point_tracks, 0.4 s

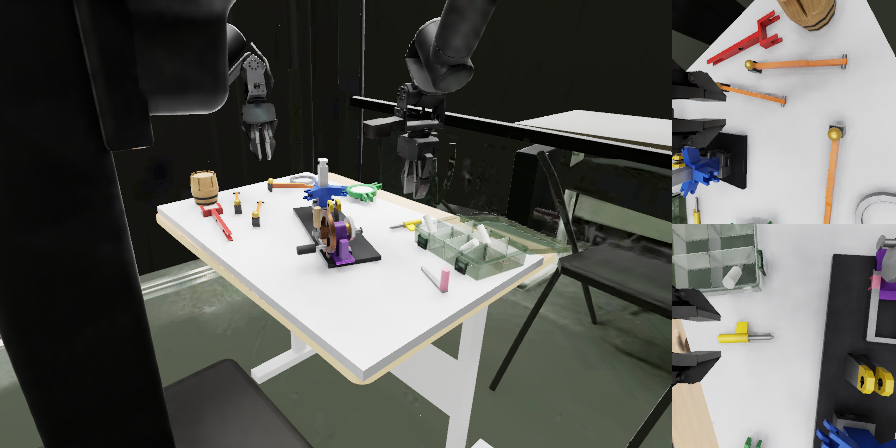R 177 -77 964, 0 92 39, -41 -36 84, 32. L -184 -179 1088, 15 99 -2, 95 -14 29, 19. Camera 402, 0 -92 -40
0: (418.3, 136.6, 0.916)
1: (421.0, 193.2, 0.942)
2: (408.1, 186.5, 0.985)
10: (257.1, 107.4, 1.091)
11: (271.5, 153.0, 1.094)
12: (256.4, 154.4, 1.083)

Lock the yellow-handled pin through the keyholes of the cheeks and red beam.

0: (420.6, 143.2, 0.930)
1: (423.5, 198.8, 0.955)
2: (410.5, 192.0, 0.999)
10: (257.1, 107.1, 1.091)
11: (271.6, 152.6, 1.095)
12: (256.3, 154.1, 1.084)
